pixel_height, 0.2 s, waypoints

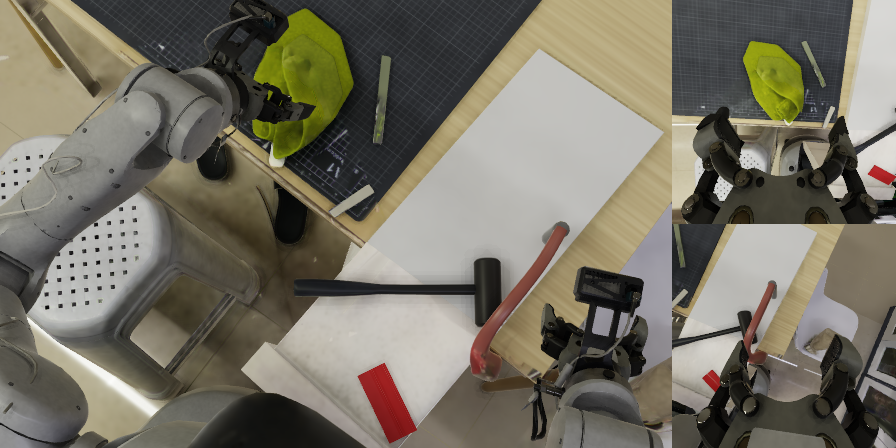R 318 1010 98, 22 74 64, 97 -8 -24, 104. L -87 1031 418, 39 80 46, 82 -8 -56, 121. Camera 1218, 0 98 21, 100 0 0

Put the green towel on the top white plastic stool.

R541334179488485500488 L281088145488486512500
